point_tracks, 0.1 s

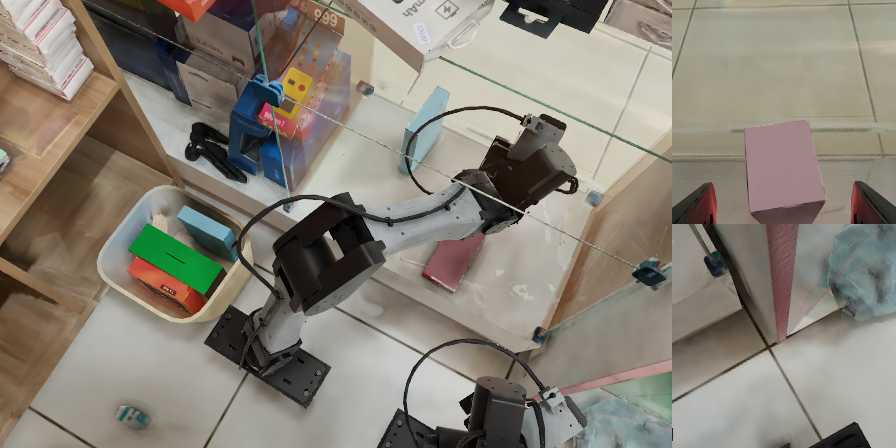R 259 279 850, 50 -1 86, 54 79 -30, 98. L 306 -118 997, 38 -50 78, 88 45 -14, 58. Camera 1065, 0 -35 -94
0: (498.3, 453.1, 0.746)
1: (495.5, 387.5, 0.867)
2: (549.0, 462.7, 0.832)
10: (511.6, 185.0, 0.903)
11: (545.1, 162.5, 0.992)
12: (500.9, 141.9, 1.003)

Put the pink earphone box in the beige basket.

10: (514.7, 177.3, 0.916)
11: (547.1, 157.1, 1.005)
12: (503.3, 137.1, 1.017)
